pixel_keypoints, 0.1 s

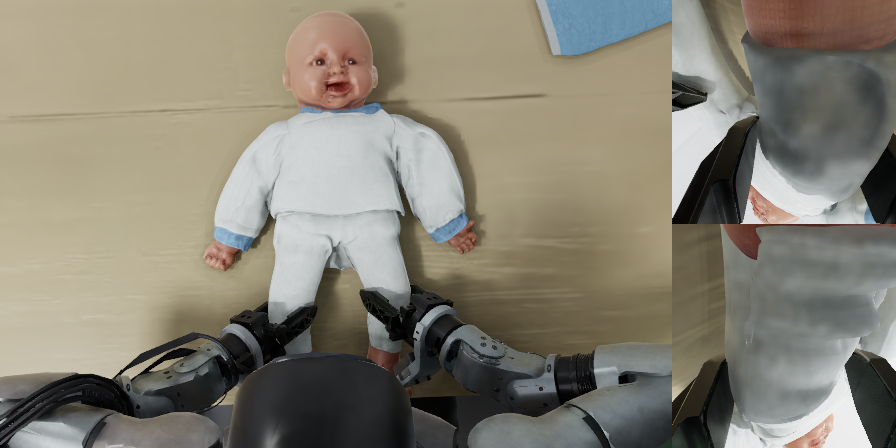R 63 87 817, -57 -38 73, -80 4 -60, 55. L -54 109 819, 59 -38 71, -78 -3 62, 49. Camera 861, -1 -12 -99

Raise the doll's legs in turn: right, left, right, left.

R612680501558606487538612517 L394686469451624467467625499
